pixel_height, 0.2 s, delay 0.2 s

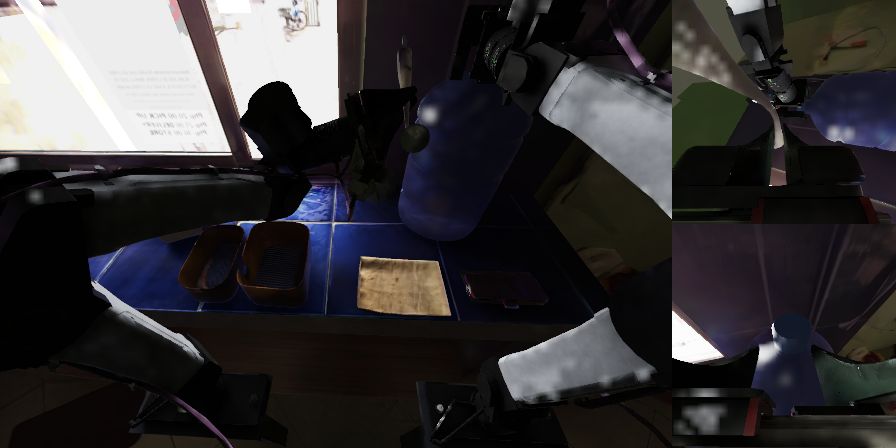R 280 136 544, 27 5 96, 96 -1 -27, 84. L 103 139 384, 96 -29 4, 27 93 26, 12. Camera 555, -2 72 70, 100 2 0

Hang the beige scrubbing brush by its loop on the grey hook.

R491065432497492515500 L409099416500500500488
